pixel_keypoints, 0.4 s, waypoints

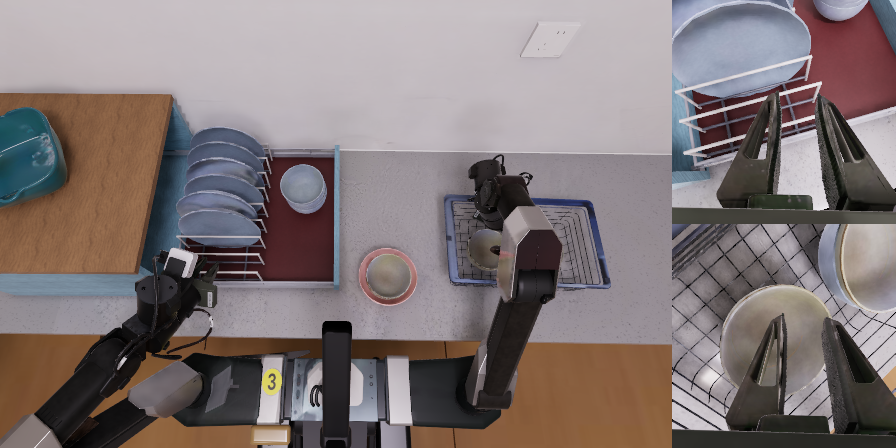R 412 9 966, 50 30 81, 69 43 -58, 20. L -255 84 780, 25 -53 81, 95 28 -11, 20. Camera 1025, 1 -38 -92

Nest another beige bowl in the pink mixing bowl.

R673489553677508542694520533 L338625500383568500363557501
